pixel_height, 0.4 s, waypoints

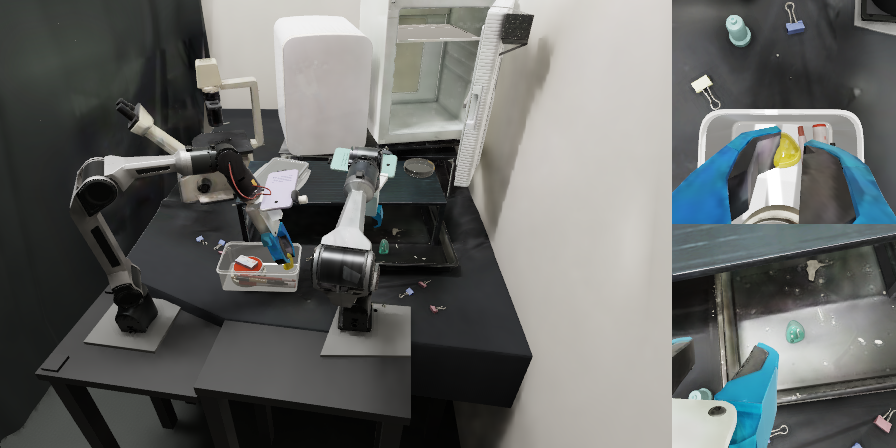R 82 638 911, 12 82 56, 98 -1 -20, 49. L -118 709 845, 43 90 -1, -2 0 -100, 18. Camera 786, 1 58 81, 100 -1 0

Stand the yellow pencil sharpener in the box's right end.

R365220148500499500501 L290266039501500500487
